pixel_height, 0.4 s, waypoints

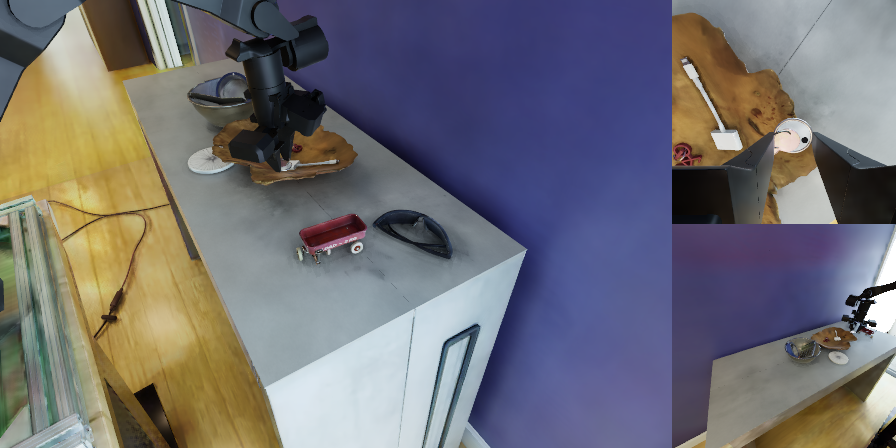R -111 370 624, 4 100 6, -40 7 -91, 26. Camera 454, -3 64 77, 100 4 0

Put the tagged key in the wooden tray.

R262137072503440493490
